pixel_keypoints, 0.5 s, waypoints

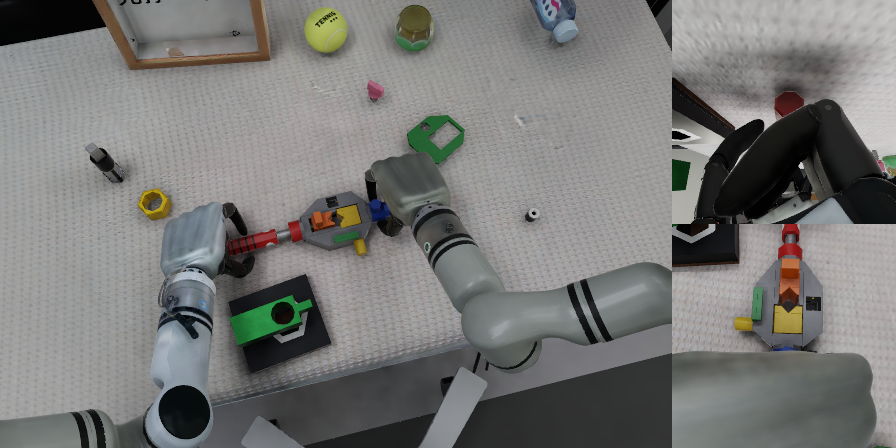R 61 -16 805, -48 42 77, -29 -90 31, 28, tips -16 97 108, -33 123 134, -29 87 77, -41 86 60, -60 81 54. L -124 30 779, 68 6 74, -25 -92 31, 33, tips 17 93 114, 42 119 139, 36 84 80, 49 85 63, 64 81 53. Camera 770, 0 -32 -95

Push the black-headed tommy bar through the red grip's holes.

R593422500545493505540474495t500500500 L324511427397495447399563450t500500500i500500500l500500500
